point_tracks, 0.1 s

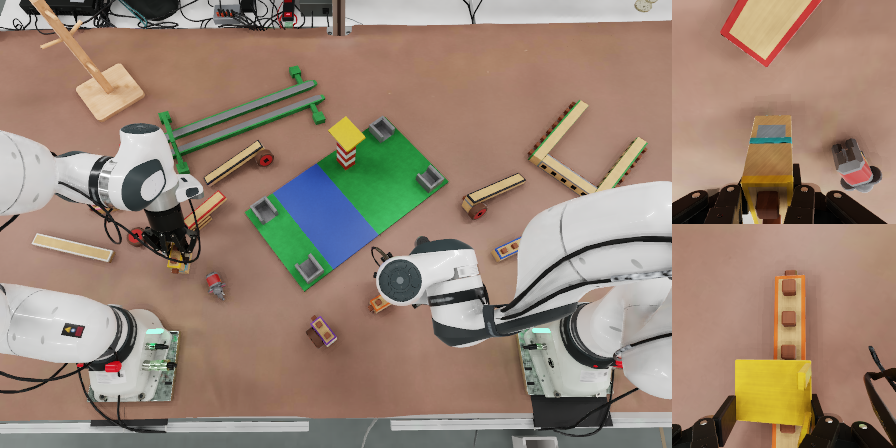R 167 141 996, 20 17 97, 53 81 -25, 65. L -394 85 1005, -2 77 63, 100 5 -3, 32. Camera 1036, -1 -35 -94
0: (401.5, 279.5, 0.880)
1: (393.7, 266.7, 1.006)
2: (413.3, 295.6, 0.985)
10: (166.9, 220.7, 0.929)
11: (189.0, 258.6, 1.004)
12: (168.5, 257.5, 1.006)

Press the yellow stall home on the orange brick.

0: (400.3, 282.8, 0.904)
1: (396.8, 275.8, 1.025)
2: (407.2, 291.1, 1.015)
10: (166.9, 220.7, 0.929)
11: (182.8, 258.2, 1.005)
12: (174.7, 257.8, 1.005)
